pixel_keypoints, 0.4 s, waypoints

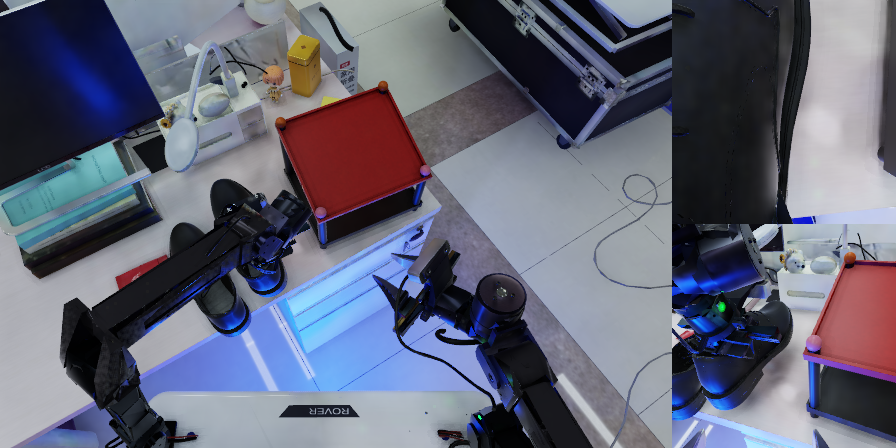R 85 74 713, -77 -43 47, 62 -65 44, 48. L -130 49 876, -10 9 99, 90 -42 13, 6. Camera 908, -1 -46 -89

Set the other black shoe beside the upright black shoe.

R618625500541588502562548499 L437546534439550527431557525
